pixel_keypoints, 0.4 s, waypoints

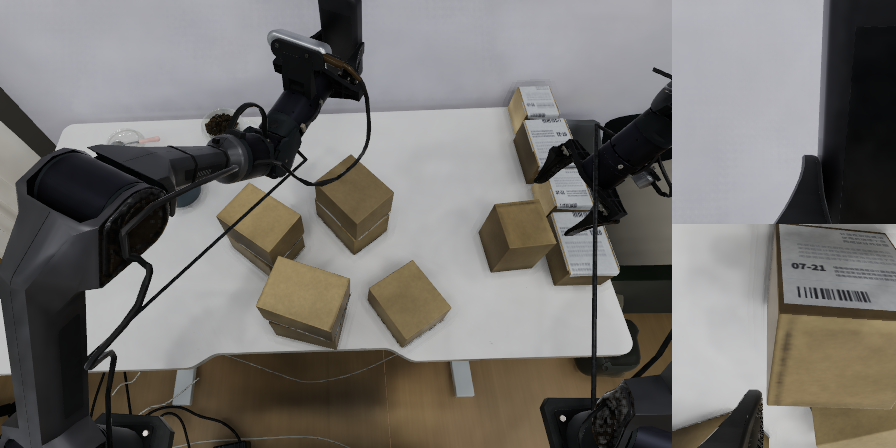R 373 -33 694, -35 53 77, 23 85 -48, 99. L 6 -276 637, 46 -82 35, 89 39 -25, 62. Camera 770, -3 -48 -88

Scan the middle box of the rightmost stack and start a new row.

R743461618679471601700556610 L466316500522242503486224497
